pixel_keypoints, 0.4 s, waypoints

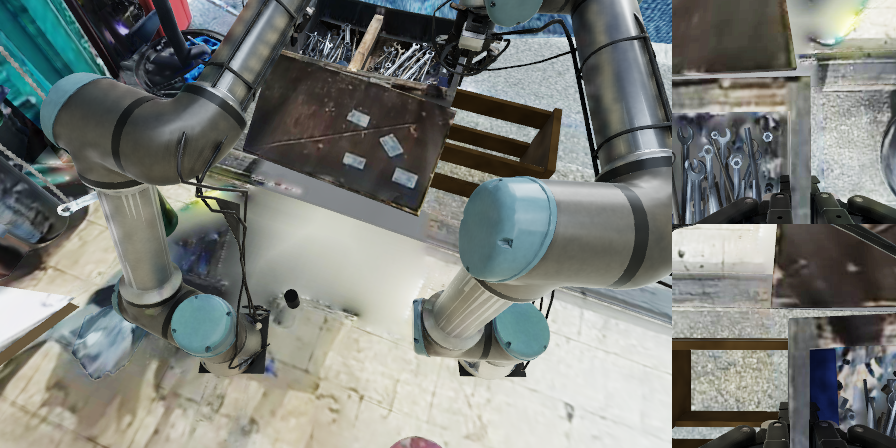R 266 -323 851, 1 45 89, -94 -29 16, 15. L -109 -443 917, 1 45 89, -93 -32 17, 15. Camera 977, 0 -46 -89

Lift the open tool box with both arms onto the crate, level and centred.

R716249493693319496684315493 L519184492514253492521256495
